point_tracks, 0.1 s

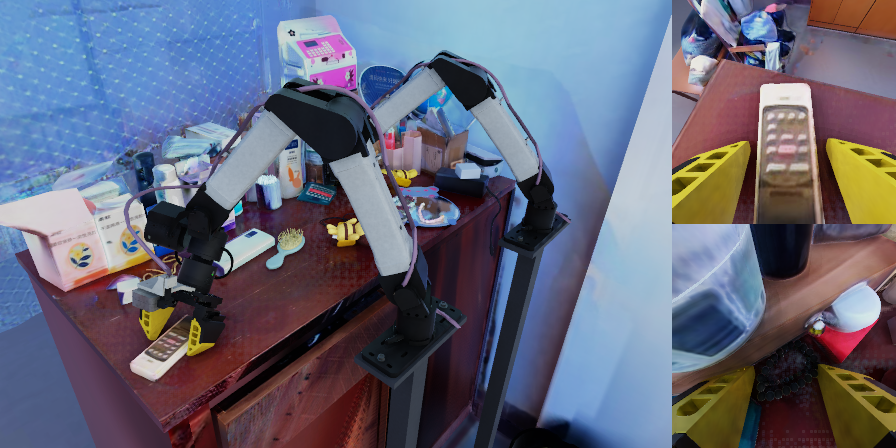R 20 -121 1314, -12 23 96, 99 -6 14, 63. L -263 188 777, -30 94 -15, -90 -23 37, 76. Camera 564, 0 -87 -50
0: (350.0, 164.1, 1.198)
1: (328.2, 180.3, 1.308)
2: (358.4, 178.8, 1.320)
10: (198.7, 269.4, 0.796)
11: (150.8, 331.3, 0.795)
12: (196.6, 350.0, 0.759)

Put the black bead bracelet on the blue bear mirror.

0: (351.5, 167.1, 1.201)
1: (330.6, 185.1, 1.310)
2: (360.2, 182.7, 1.321)
10: (199.7, 271.8, 0.798)
11: (153.5, 334.2, 0.799)
12: (198.6, 352.2, 0.763)
